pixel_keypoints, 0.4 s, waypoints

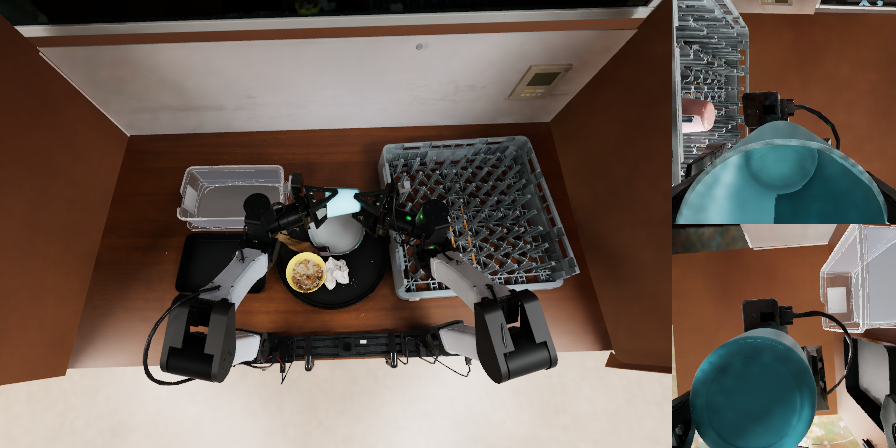R 55 -43 726, -93 -33 17, 2 43 90, 94. L -8 -59 712, 92 -35 14, 0 -38 -92, 74. Camera 895, -1 -36 -93

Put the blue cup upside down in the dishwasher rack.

R563491489519449478516481493 L452490499497457526497472474
